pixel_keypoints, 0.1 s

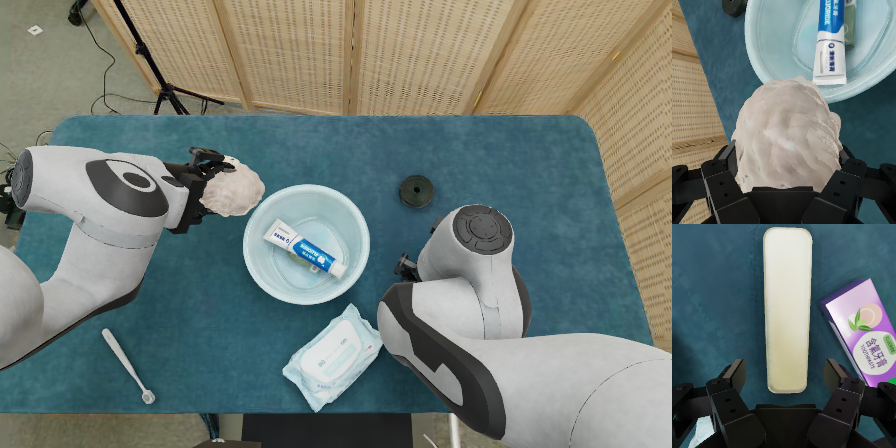R 172 126 769, 0 37 93, 87 46 -18, 70. L -216 -67 753, 46 -4 89, -41 88 25, 73. Camera 856, 0 -36 -93

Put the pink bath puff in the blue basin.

R603573500566579501610614499 L360460484403480481414442495
